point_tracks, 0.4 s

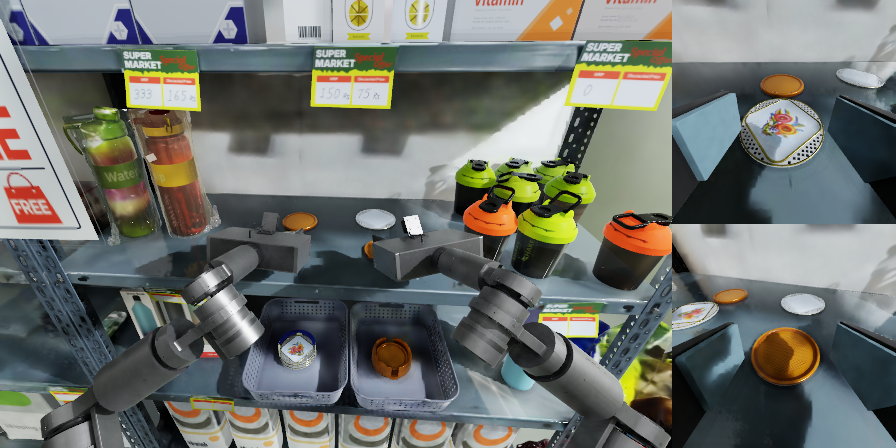R 114 31 621, -30 -14 95, 95 -15 28, 68. L -109 22 648, 16 -18 97, 98 10 -15, 67. Base. Camera 777, 0 -87 -50
0: (430.6, 254.2, 0.507)
1: (374.3, 244.1, 0.609)
2: (414.9, 236.5, 0.633)
10: (258.4, 250.1, 0.531)
11: (302.9, 237.2, 0.641)
12: (261.5, 232.6, 0.654)
base: (0.000, 0.000, 0.000)

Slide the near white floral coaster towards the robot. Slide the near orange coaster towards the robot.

0: (424.5, 252.9, 0.527)
1: (376.6, 242.2, 0.632)
2: (404.7, 236.9, 0.649)
10: (263.2, 248.0, 0.555)
11: (297.5, 234.9, 0.667)
12: (272.4, 232.3, 0.675)
